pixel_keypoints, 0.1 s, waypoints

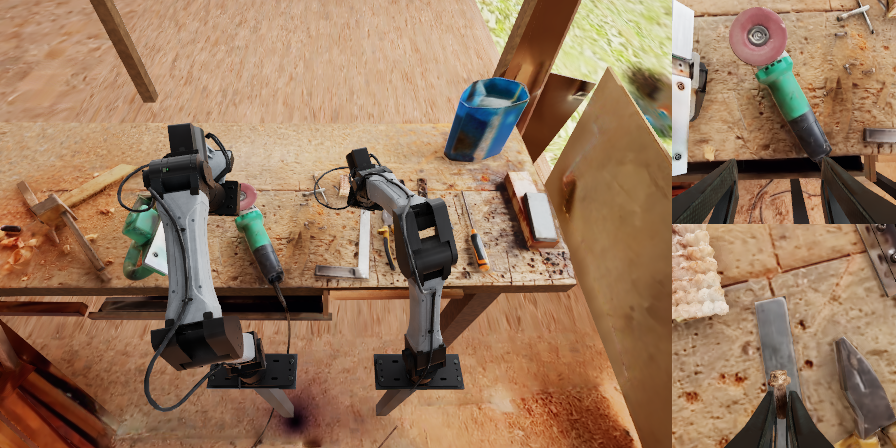R 92 -64 1063, 8 13 99, 98 19 -11, 9. L -241 -42 769, -1 12 99, 100 2 1, 51. Camera 918, 1 -56 -83

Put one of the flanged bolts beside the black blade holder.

R552428540543441535548441538 L370454499408472499371471499
